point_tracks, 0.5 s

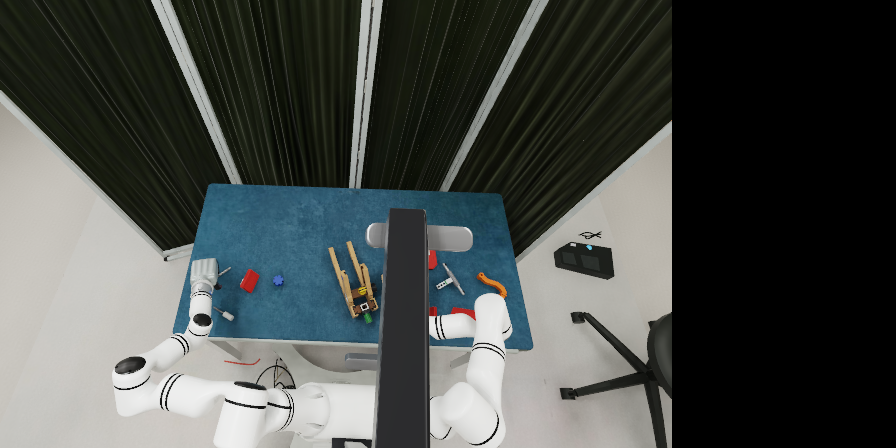R 240 176 1250, 7 47 88, -2 -88 47, 65, tips -9 61 134, -8 144 141, -15 90 84, -33 89 79, -52 94 76. L -401 188 1241, 11 44 89, -28 -85 46, 39, tips -7 63 136, -5 124 144, 5 84 86, 23 85 82, 42 91 79. Camera 1268, 1 -48 -88
0: (409.5, 262.1, 1.145)
1: (407.1, 287.1, 1.230)
2: (404.5, 263.7, 1.270)
3: (-0.009, 0.061, 0.134)
4: (-0.008, 0.144, 0.141)
5: (-0.015, 0.090, 0.084)
6: (-0.033, 0.089, 0.079)
7: (-0.052, 0.094, 0.076)
10: (203.4, 267.2, 1.135)
11: (217.4, 271.2, 1.255)
12: (219.7, 287.2, 1.228)
13: (-0.007, 0.063, 0.136)
14: (-0.005, 0.124, 0.144)
15: (0.005, 0.084, 0.086)
16: (0.023, 0.085, 0.082)
17: (0.042, 0.091, 0.079)

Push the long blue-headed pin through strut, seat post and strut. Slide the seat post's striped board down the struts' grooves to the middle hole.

0: (409.3, 262.1, 1.145)
1: (407.1, 288.1, 1.229)
2: (404.2, 262.9, 1.272)
3: (-0.009, 0.062, 0.134)
10: (182.0, 274.6, 1.136)
11: (196.5, 275.7, 1.259)
12: (203.6, 292.0, 1.232)
14: (-0.005, 0.123, 0.143)
15: (0.006, 0.084, 0.087)
